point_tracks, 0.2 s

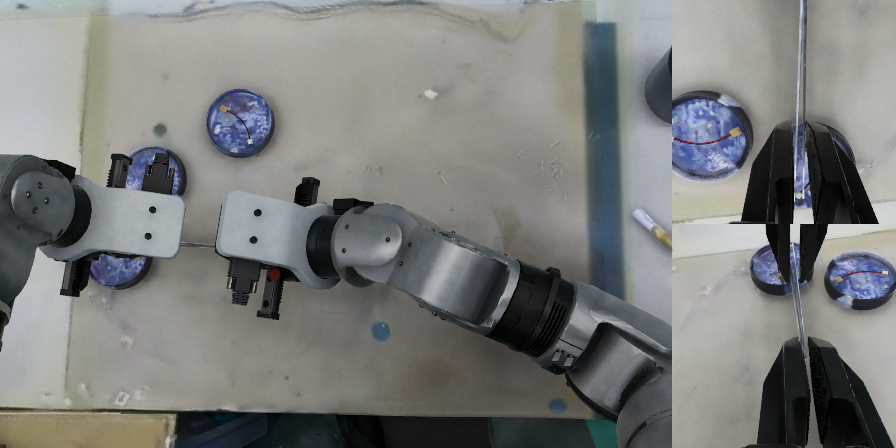R -93 20 683, -80 1 60, 13 -97 19, 4. L -165 17 704, 35 20 92, -12 98 -17, 6. Camera 713, -12 -14 -98
0: (339.1, 249.5, 0.610)
1: (224.7, 261.2, 0.680)
2: (229.1, 234.4, 0.685)
10: (58.9, 214.8, 0.594)
11: (146.9, 258.4, 0.702)
12: (151.6, 229.1, 0.706)

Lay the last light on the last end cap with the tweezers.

0: (334.0, 250.8, 0.611)
1: (221.7, 261.1, 0.683)
2: (225.2, 238.2, 0.686)
10: (57.3, 216.1, 0.597)
11: (144.5, 258.1, 0.705)
12: (148.6, 233.8, 0.709)
